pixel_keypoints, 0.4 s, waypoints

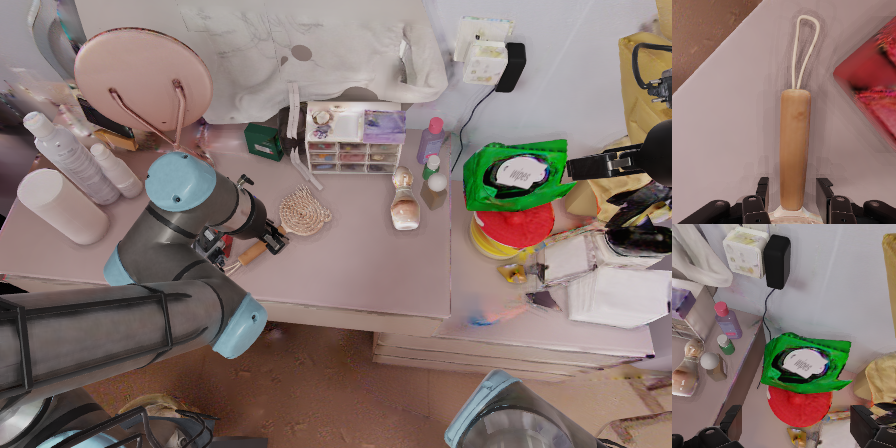R 364 -85 595, -7 -6 100, 98 -20 6, 87. L -117 17 825, 26 23 94, -66 -66 35, 43. Camera 771, -3 -43 -90

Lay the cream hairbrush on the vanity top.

R836395500724420500800397500 L408487485421485496454539479
